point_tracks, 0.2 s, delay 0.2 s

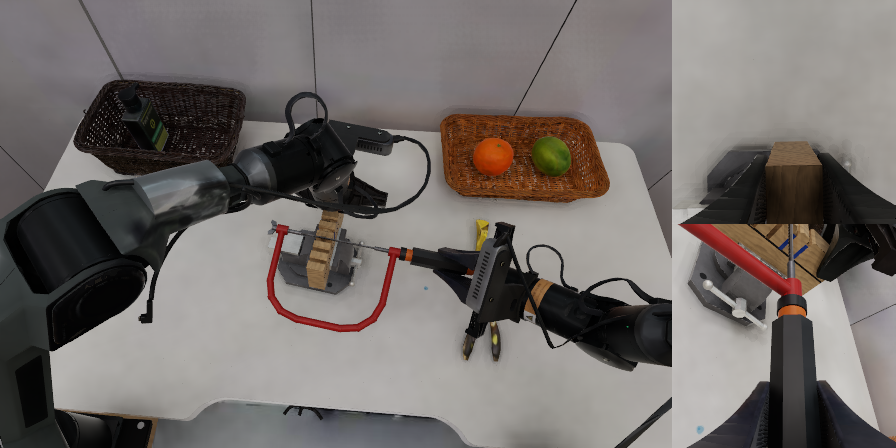R 161 57 625, -68 -31 67, 17 -95 -26, 24. L -1 -38 691, 7 18 98, 97 20 -10, 26. Camera 699, 0 -50 -86
0: (524.7, 296.7, 0.545)
1: (441.9, 276.3, 0.631)
2: (449.0, 248.6, 0.619)
10: (328.8, 180.2, 0.573)
11: (349.0, 203.6, 0.689)
12: (321.4, 198.2, 0.693)

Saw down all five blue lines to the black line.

0: (516.0, 280.0, 0.550)
1: (436.5, 255.6, 0.633)
2: (439.5, 242.9, 0.628)
10: (328.8, 180.3, 0.573)
11: (341.1, 202.2, 0.690)
12: (329.1, 199.8, 0.692)
